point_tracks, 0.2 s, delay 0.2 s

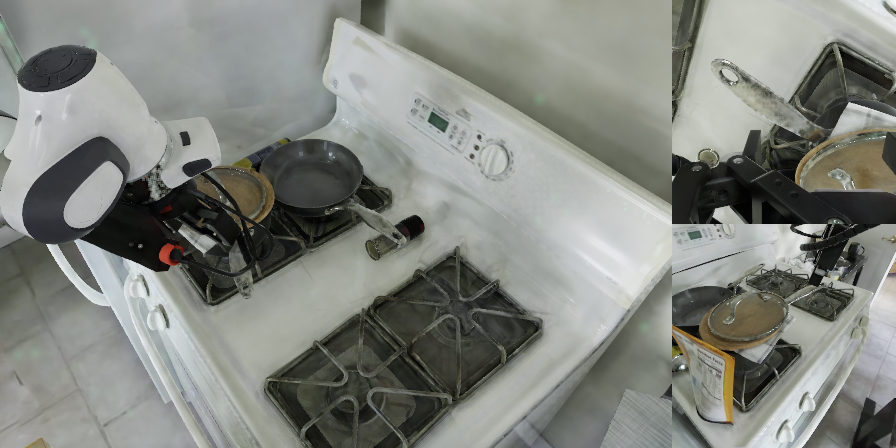R -192 18 759, 16 46 87, -89 -31 33, 88. Camera 791, 0 -67 -74
0: (167.9, 194.2, 0.654)
1: (235.2, 248.5, 0.741)
2: (175.2, 224.8, 0.776)

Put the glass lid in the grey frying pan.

0: (182.7, 163.3, 0.658)
1: (241.8, 209.6, 0.763)
2: (169.7, 203.3, 0.769)
